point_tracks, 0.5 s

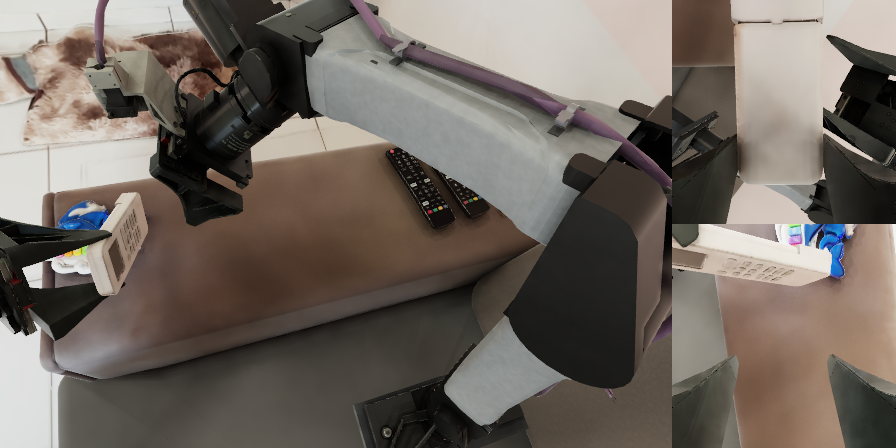R -167 -37 466, -79 44 43, -17 -83 53, 67. L -247 39 423, 58 -38 72, 2 -88 -48, 59. Camera 586, 16 -44 -89
0: (265.4, 136.9, 0.414)
1: (191.3, 223.5, 0.443)
2: (192.4, 164.0, 0.489)
10: (-42.6, 325.2, 0.336)
11: (90.8, 228.4, 0.404)
12: (110.3, 291.1, 0.441)

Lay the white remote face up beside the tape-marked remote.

0: (249.6, 103.5, 0.366)
1: (166.8, 205.7, 0.389)
2: (114.3, 124.4, 0.372)
10: (-138.4, 303.0, 0.295)
11: (22.7, 201.2, 0.349)
12: (49.9, 238.1, 0.356)
